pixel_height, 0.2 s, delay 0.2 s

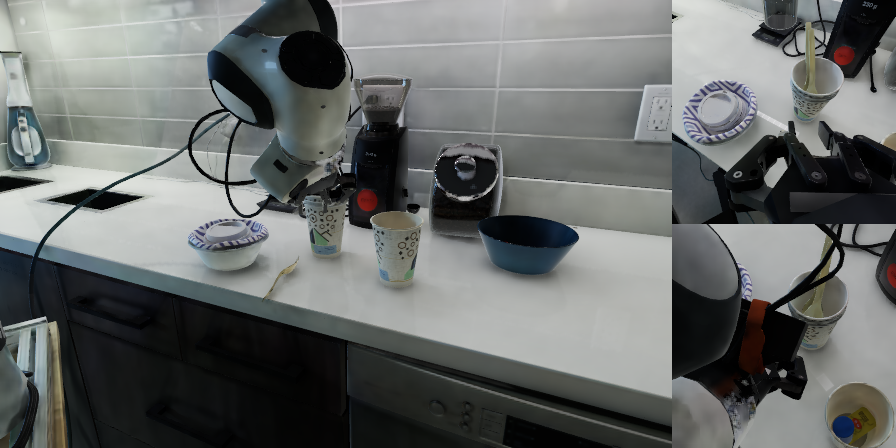R -45 223 719, -6 68 73, 100 2 7, 38. Camera 357, -1 34 94, 100 2 0

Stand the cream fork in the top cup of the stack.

R270261061487532499499
